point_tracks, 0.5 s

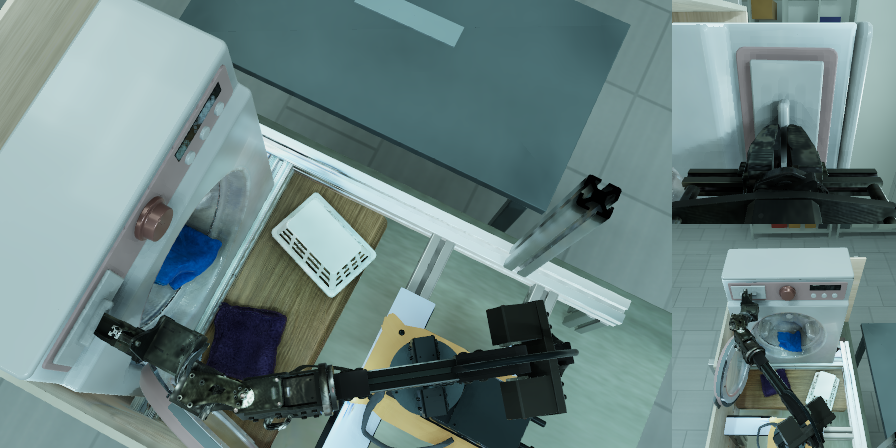R -224 101 717, -89 -40 25, -12 -31 -94, 7. Camera 1147, 0 -25 -97
0: (210.7, 381.9, 0.687)
1: (113.3, 329.5, 0.729)
2: (101.7, 324.6, 0.704)

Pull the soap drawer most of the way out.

0: (244.7, 401.4, 0.684)
1: (143.2, 346.7, 0.722)
2: (135.5, 343.9, 0.703)
